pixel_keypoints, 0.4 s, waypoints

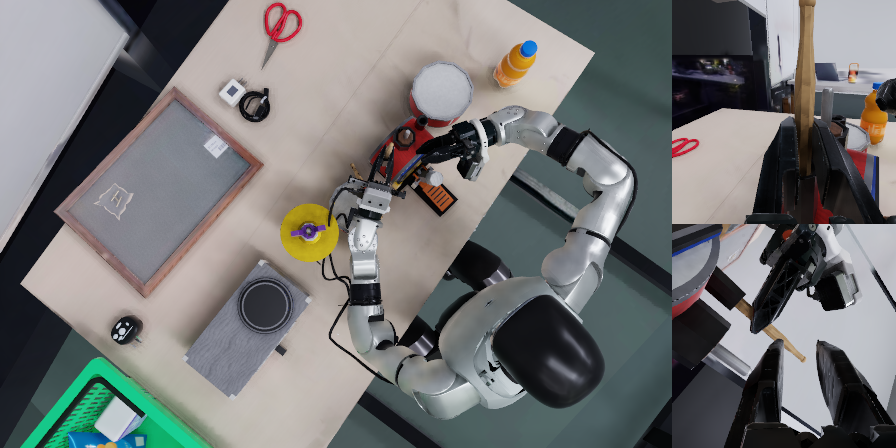R 165 -128 1004, -95 33 -2, 24 64 -73, 25. L 98 -137 1029, 28 -95 -11, 96 28 -2, 10. Camera 1194, 0 -10 -100

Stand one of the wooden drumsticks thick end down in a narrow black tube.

R649365500584386502594407498 L534484503556396505546391505
